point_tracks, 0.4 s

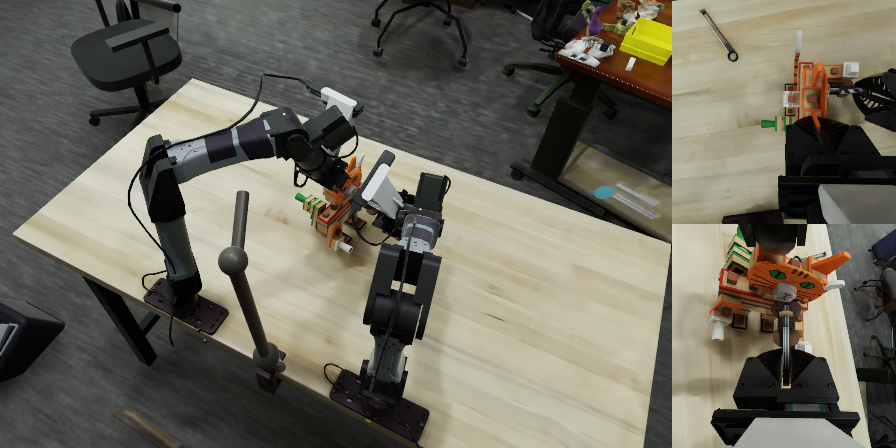R 109 -34 1229, -37 -17 91, 52 -85 6, 11. L -3 -99 1180, 29 21 94, 79 50 -35, 5. Camera 1064, 0 -63 -78
0: (407.0, 217.6, 1.119)
1: (378.6, 215.3, 1.228)
2: (385.3, 204.3, 1.230)
10: (317.9, 163.8, 1.068)
11: (339.2, 183.0, 1.176)
12: (330.4, 177.8, 1.185)

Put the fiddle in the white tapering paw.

0: (407.1, 217.9, 1.119)
1: (376.5, 219.6, 1.227)
2: (387.6, 201.5, 1.231)
10: (317.6, 170.6, 1.078)
11: (334.8, 191.8, 1.187)
12: (328.0, 187.5, 1.194)
